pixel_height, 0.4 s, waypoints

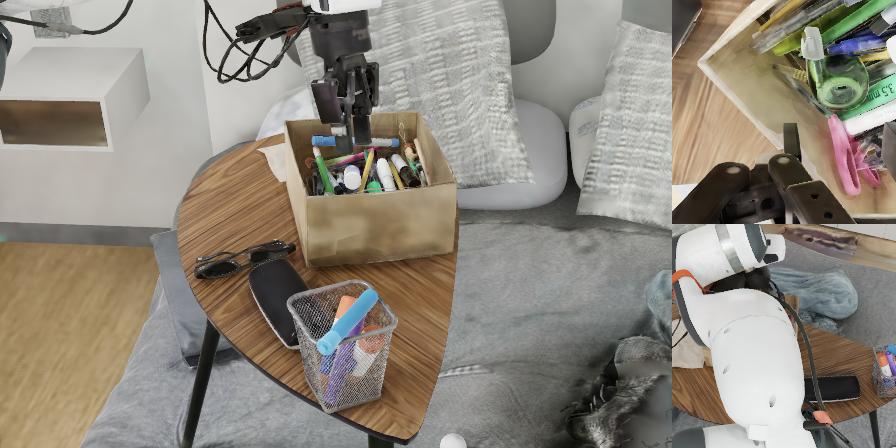R 19 669 1315, 11 96 -27, 47 19 86, 48. Camera 820, 0 52 86, 100 1 0

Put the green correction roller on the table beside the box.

R358209057500503499501
